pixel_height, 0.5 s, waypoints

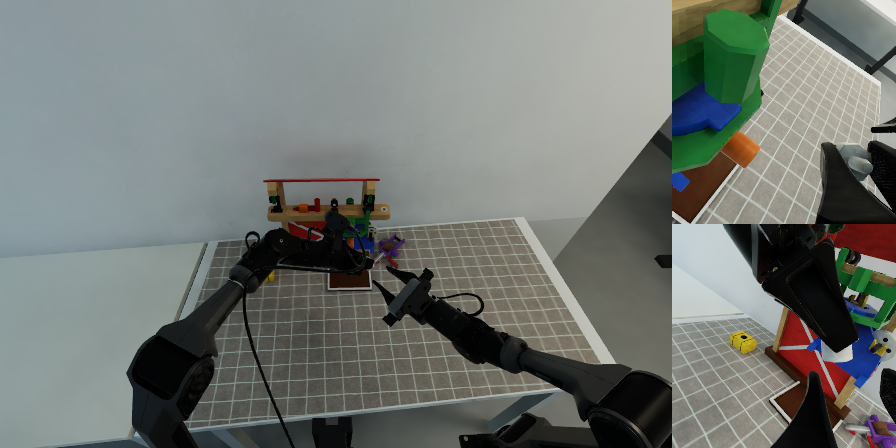R 106 656 423, -64 13 76, 67 -38 64, 37. L 63 644 464, 79 55 25, 51 -38 -77, 24. Camera 889, 0 75 67, 100 0 0

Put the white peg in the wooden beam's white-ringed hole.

R371266230499499499500 L364260248500500499476
